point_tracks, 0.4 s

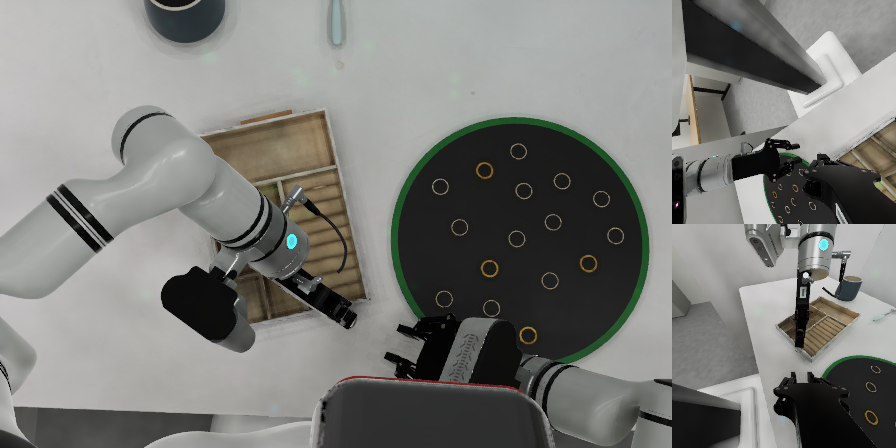R 72 128 1010, -57 -10 81, 42 -89 18, 25. L 8 96 1001, 52 45 72, -66 -33 68, 1. Camera 1067, 0 -20 -98
0: (484.7, 372.9, 0.912)
1: (395.9, 366.0, 1.006)
2: (413.4, 327.3, 1.014)
10: (278.4, 268.7, 0.914)
11: (337.4, 312.7, 1.008)
12: (350.9, 320.7, 0.994)

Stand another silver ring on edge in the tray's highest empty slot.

0: (509.3, 348.8, 0.907)
1: (434.0, 353.8, 1.011)
2: (449.9, 315.6, 1.019)
10: (272.4, 209.5, 0.898)
11: (313.7, 251.7, 1.005)
12: (325.3, 263.4, 0.994)
